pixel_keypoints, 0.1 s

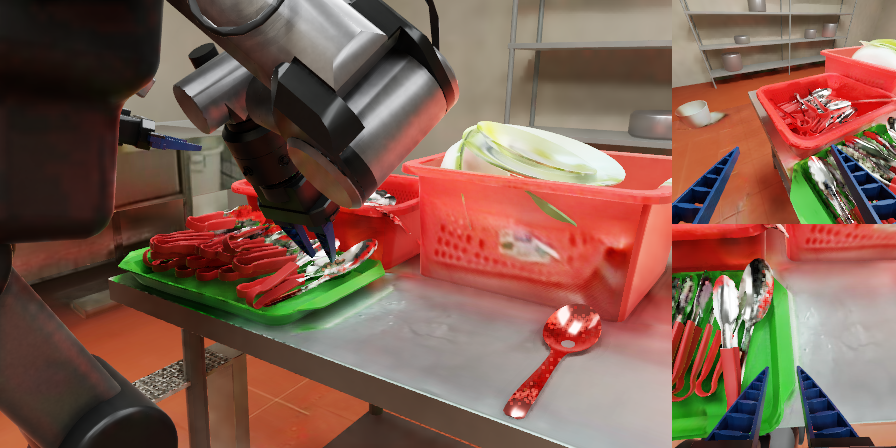R -23 41 836, 34 72 61, 79 14 -60, 32. L -290 -154 1154, 85 13 51, 48 22 -85, 101. Camera 352, 0 -97 -26

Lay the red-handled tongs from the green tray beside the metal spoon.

R446444513464536511493546508
